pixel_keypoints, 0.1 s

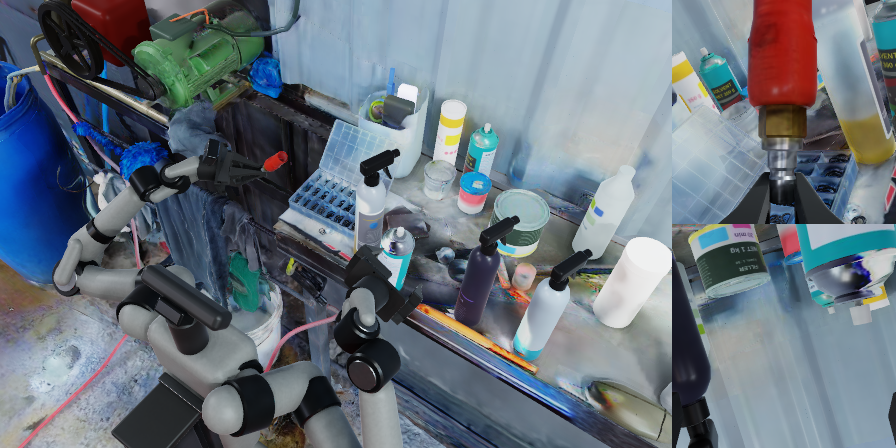R 111 83 1045, 53 -32 78, -71 -68 20, 89. L -161 -115 1265, 100 6 -7, -8 95 -30, 10. Camera 1053, 0 -66 -75

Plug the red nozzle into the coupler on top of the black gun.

L369426504421427496423417498
